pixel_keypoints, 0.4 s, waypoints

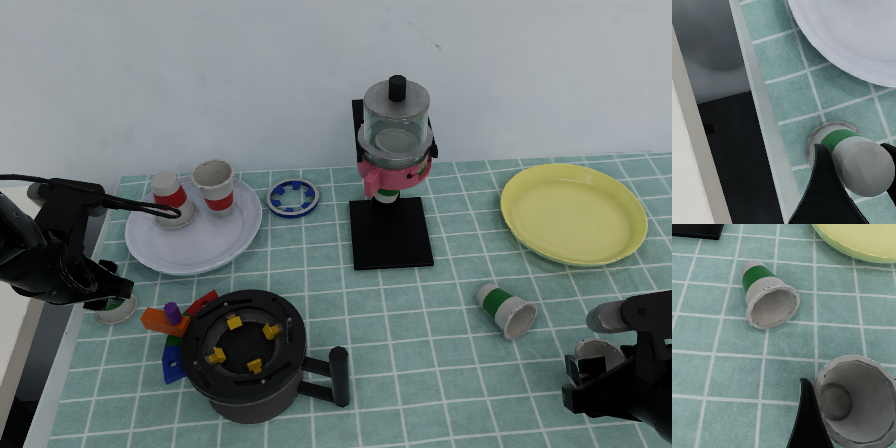R 269 140 575, -9 -4 100, 99 -14 8, 51. L -280 77 684, 15 27 95, 97 14 -20, 35. Camera 586, -4 -68 -73

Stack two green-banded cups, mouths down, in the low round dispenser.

R845768500734713501792698500 L204554479287589484254580481
